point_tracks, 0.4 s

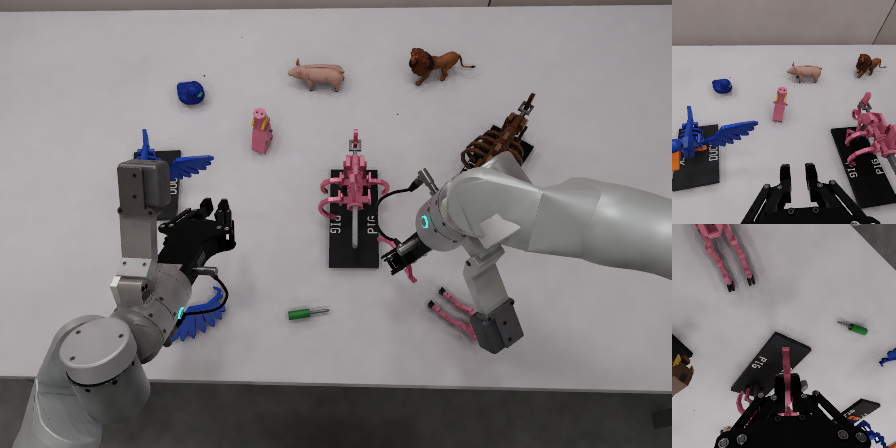R 85 43 765, -19 27 94, -82 49 -30, 5. L -149 -20 747, 21 -58 79, 97 5 -22, 15. Camera 848, -1 -41 -91
0: (436.1, 233.9, 0.652)
1: (411.4, 252.9, 0.769)
2: (395.6, 263.2, 0.762)
10: (174.8, 270.2, 0.653)
11: (228.5, 208.4, 0.743)
12: (202.2, 207.2, 0.751)

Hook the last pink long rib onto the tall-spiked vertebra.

0: (432.4, 221.7, 0.648)
1: (413.9, 243.2, 0.766)
2: (398.9, 246.5, 0.762)
10: (174.9, 270.2, 0.653)
11: (228.5, 208.4, 0.743)
12: (202.2, 207.2, 0.751)
